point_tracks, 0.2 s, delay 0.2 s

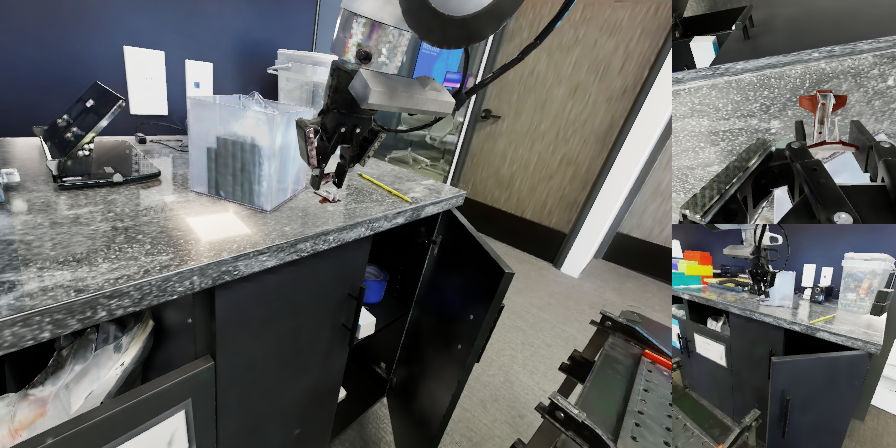R -13 -68 502, -27 78 57, -82 12 -56, 38. Camera 218, 14 -90 -42
0: (350.5, 102.4, 0.434)
1: (342.6, 178.9, 0.518)
2: (311.2, 180.8, 0.486)

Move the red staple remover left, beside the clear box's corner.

0: (290.0, 100.3, 0.366)
1: (277.4, 188.1, 0.442)
2: (263.6, 189.6, 0.429)
